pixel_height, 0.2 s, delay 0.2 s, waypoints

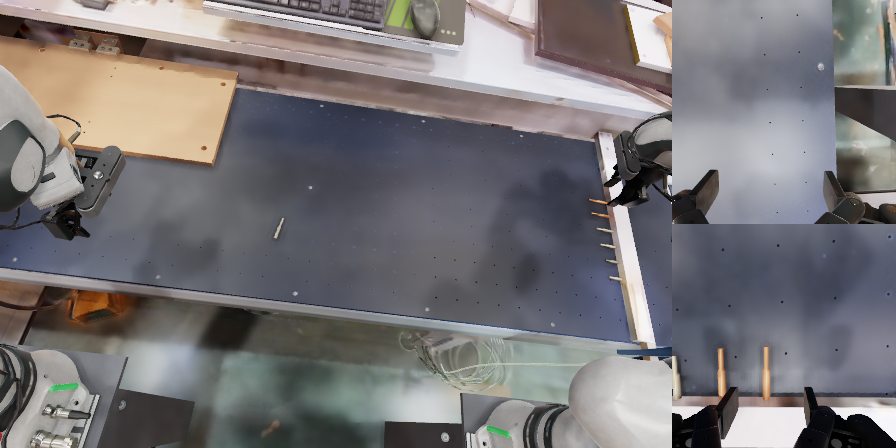R 835 800 535, 1 100 1, 17 -1 99, 59. L -388 708 351, 1 100 0, -18 0 -98, 89. Camera 838, 10 89 45, 99 -11 0

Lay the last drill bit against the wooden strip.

R585195057499483501531 L096215130500499501500
